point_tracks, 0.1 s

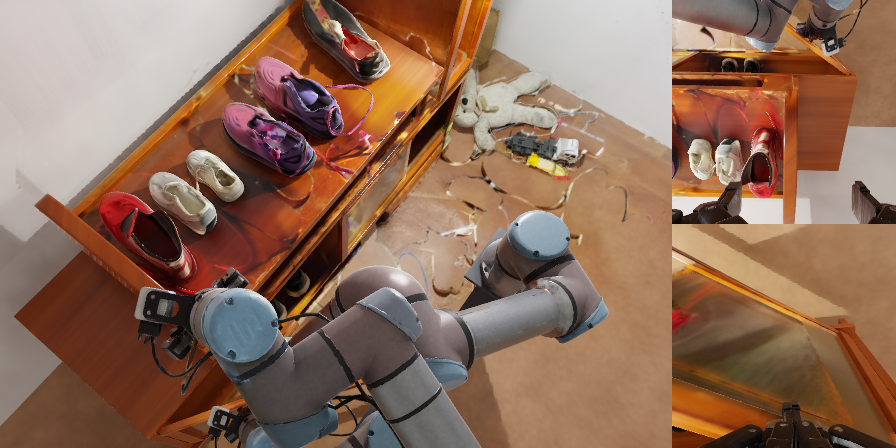R -232 465 1419, -33 8 94, -70 65 -30, 0. L -216 134 895, -38 8 92, -61 72 -32, 88. Camera 1871, 0 -41 -91
0: (251.0, 424.4, 1.306)
1: (244.9, 409.2, 1.422)
2: (238.8, 415.3, 1.416)
10: (211.6, 315.1, 0.784)
11: (173.3, 337.2, 0.878)
12: (220.8, 283.9, 0.912)

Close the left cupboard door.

0: (251.5, 416.5, 1.317)
1: (243.4, 400.4, 1.432)
2: (237.4, 406.5, 1.426)
10: (211.6, 315.1, 0.784)
11: (173.2, 337.2, 0.878)
12: (220.8, 283.9, 0.912)
